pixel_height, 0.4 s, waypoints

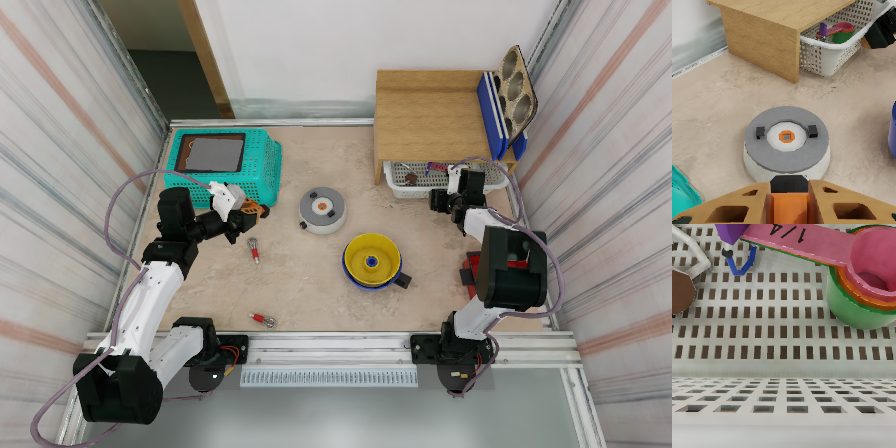R 309 894 583, -1 71 71, 100 0 2, 54. L -199 738 451, 74 33 58, 62 -1 -79, 14. Camera 960, -1 88 48, 100 1 0

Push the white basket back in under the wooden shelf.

R446189074503502500499 L255208223500500500486
